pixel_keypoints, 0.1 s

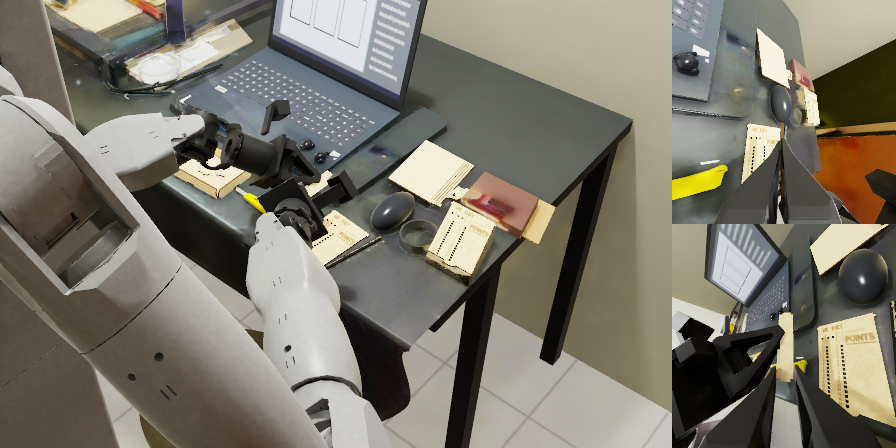R -59 -39 1402, 7 -30 95, 52 83 23, 21. L -37 -77 1434, 86 30 43, 48 -17 -86, 2. Camera 1025, -1 -73 -68

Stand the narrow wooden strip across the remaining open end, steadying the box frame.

R455497500455443499472484501 L413396500480429501476432498
